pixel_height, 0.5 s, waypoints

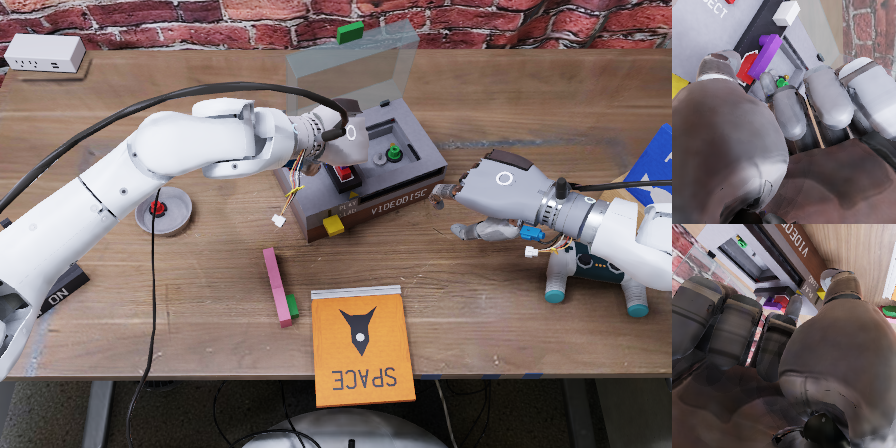R 167 718 463, -23 90 36, 56 42 -71, 28, tips -60 -146 234, -57 -181 234, -28 -145 134, -8 -148 132, 10 -153 129. L -15 714 565, -31 77 56, 84 -6 55, 25, tips -67 148 218, -66 182 218, -32 146 134, -10 144 129, 6 152 117. Camera 880, 0 85 53, 100 0 0

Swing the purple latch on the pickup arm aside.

R448216163500500500502t500500500i500501500m500500500r500500500 L351164153509513512502t500501500i500499500r500500500
